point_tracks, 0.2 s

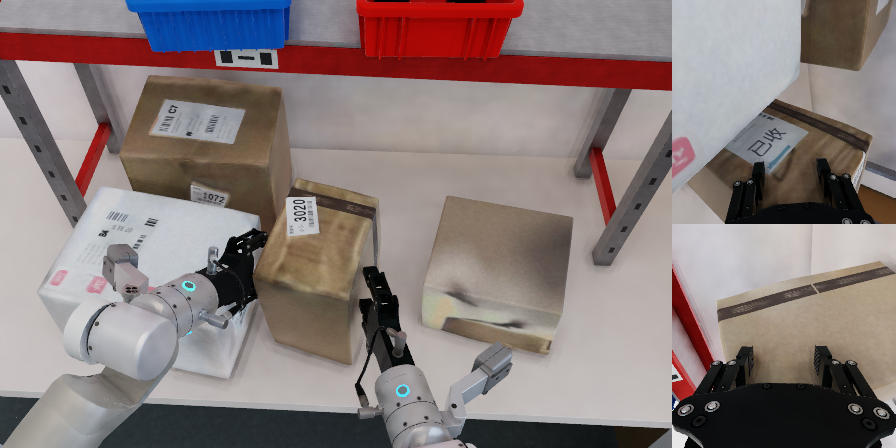R 42 85 792, -22 -62 75, -7 78 62, 50. L -97 47 816, 41 -23 88, 15 -94 -32, 50. Camera 868, 0 -61 -79
0: (397.1, 366.7, 0.701)
1: (372.4, 270.9, 0.770)
2: (366.8, 310.5, 0.813)
10: (207.1, 290.4, 0.710)
11: (264.8, 235.3, 0.805)
12: (258.5, 284.7, 0.827)

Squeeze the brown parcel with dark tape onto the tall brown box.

0: (387.0, 379.5, 0.691)
1: (360.9, 281.7, 0.760)
2: (355.7, 321.6, 0.803)
10: (206.4, 304.8, 0.702)
11: (267.0, 248.7, 0.796)
12: (260.1, 298.5, 0.818)
